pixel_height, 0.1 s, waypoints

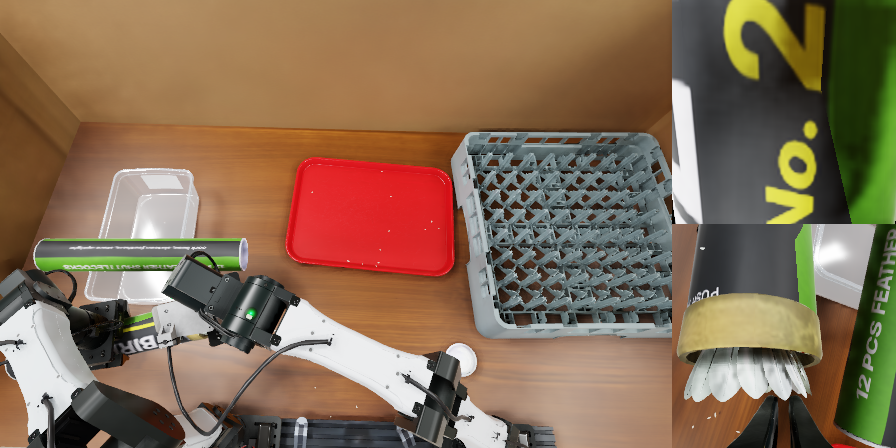R -206 671 140, -48 86 19, -24 -34 91, 8. L -392 757 97, 7 100 -1, -16 2 99, 68. Camera 891, 1 91 41, 100 -1 0

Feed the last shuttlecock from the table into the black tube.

R204316192498499496501 L124339134500500500460
